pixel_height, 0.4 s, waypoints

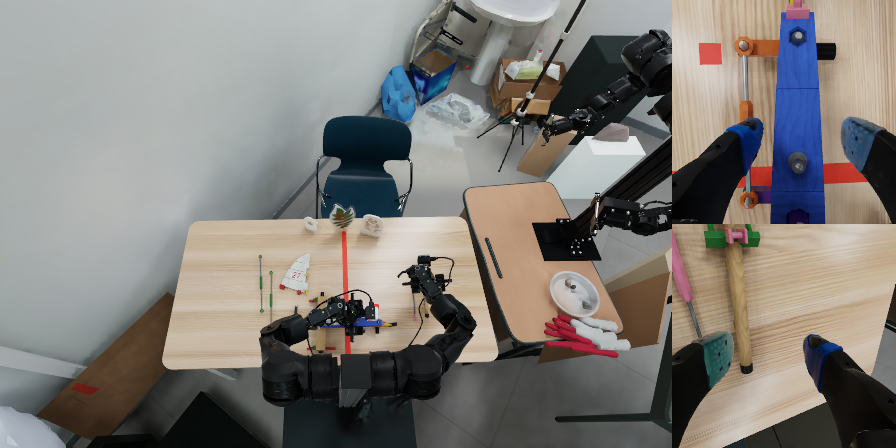R 357 1230 433, 41 91 8, 91 -40 -6, 44. L 105 1272 319, 49 87 0, -2 1 -100, 52. Camera 1329, 1 87 50, 100 -1 0

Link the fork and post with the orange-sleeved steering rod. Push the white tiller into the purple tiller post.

R431288099500499500501 L364323051499498500501
